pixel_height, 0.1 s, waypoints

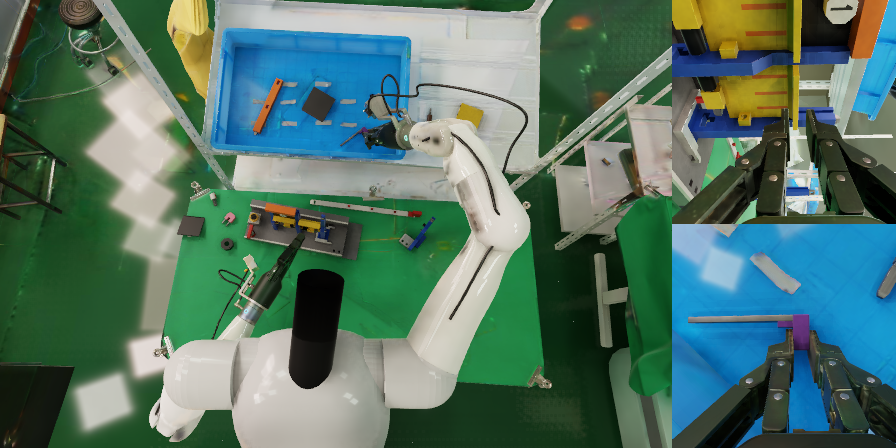R 101 1050 609, -34 81 48, 79 -4 62, 12. L -101 1203 334, 51 0 86, 0 -100 1, 13. Camera 1347, 1 95 30, 100 -1 0

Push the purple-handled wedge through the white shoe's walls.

R368131324499500499488 L301238144501500500501
